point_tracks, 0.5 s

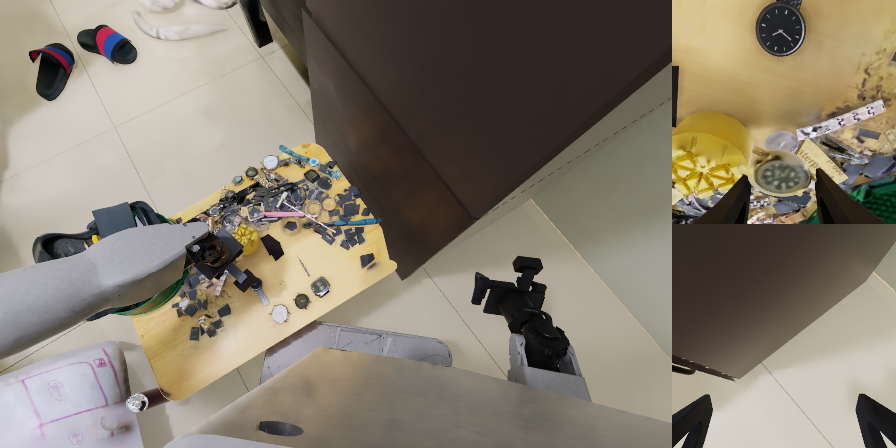R 367 125 751, 10 -40 91, 99 13 -5, 89. L -268 89 817, -5 27 96, -65 72 -24, 40. Base. Head 9 72. Camera 878, 0 -32 -95
0: (519.8, 313.7, 0.641)
1: (473.9, 276.1, 0.754)
2: (523.1, 282.7, 0.748)
10: (212.3, 250.9, 0.702)
11: (218.2, 269.1, 0.810)
12: (236.0, 251.1, 0.824)
base: (0.000, 0.000, 0.000)
head: (0.151, 1.255)

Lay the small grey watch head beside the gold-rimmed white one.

10: (232.1, 307.0, 0.671)
11: (235.4, 315.5, 0.781)
12: (253.4, 300.0, 0.793)
